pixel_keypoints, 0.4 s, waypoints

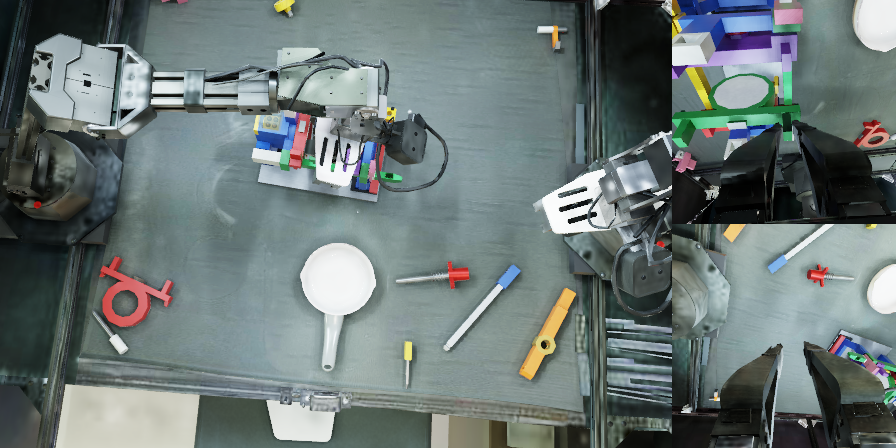R 286 -8 789, -12 26 96, -95 24 -19, 18. L -27 -110 894, -25 17 95, -17 96 -22, 8. Camera 1031, 0 -23 -97

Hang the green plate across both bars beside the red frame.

R777447500739485500709497499 L502351516481401515483382513
